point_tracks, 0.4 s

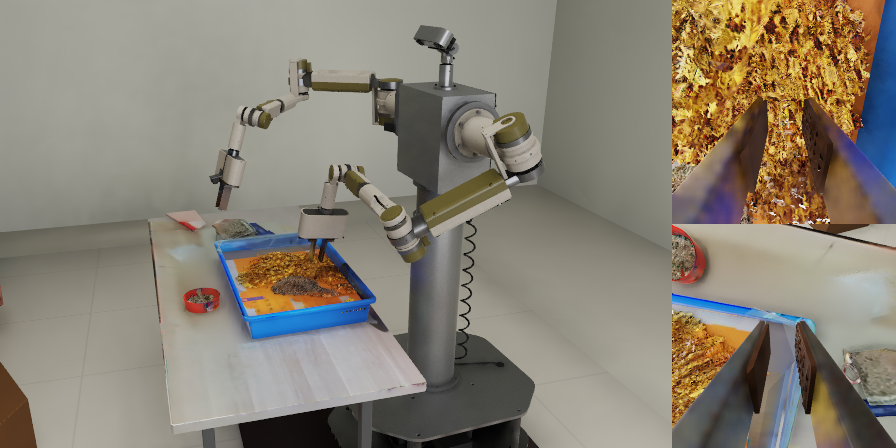R -368 -62 2113, -25 94 21, -47 -31 82, 18. L -64 106 2085, -19 86 47, 93 0 38, 24. Camera 890, 0 -94 -34
0: (229.8, 168.9, 2.087)
1: (223.7, 206.4, 2.097)
2: (219.8, 203.0, 2.128)
10: (322.8, 224.8, 2.028)
11: (322.4, 257.2, 2.093)
12: (309.4, 257.5, 2.076)

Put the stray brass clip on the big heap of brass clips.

0: (229.8, 168.9, 2.087)
1: (223.7, 206.5, 2.097)
2: (219.8, 203.0, 2.129)
10: (322.4, 217.6, 2.020)
11: (321.9, 250.4, 2.085)
12: (309.0, 250.6, 2.069)
